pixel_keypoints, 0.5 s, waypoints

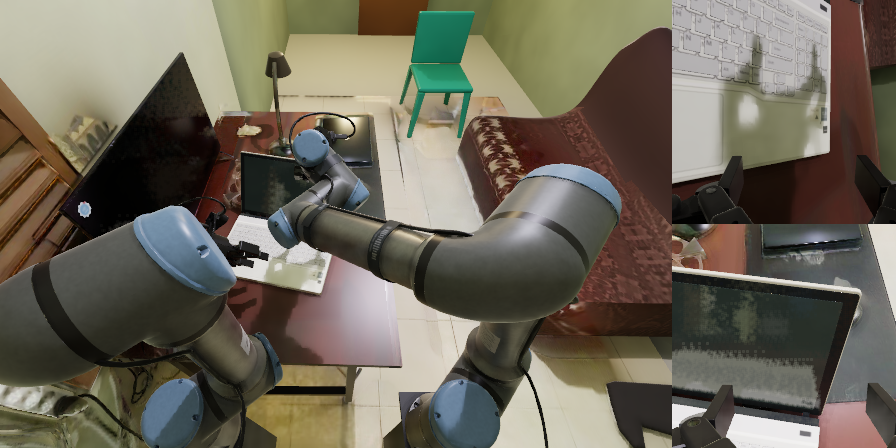R -39 -134 958, 5 7 100, 100 4 -5, 87. L -225 109 938, 73 32 60, 68 -33 -65, 77. Camera 906, -1 -63 -78

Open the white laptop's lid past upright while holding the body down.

done
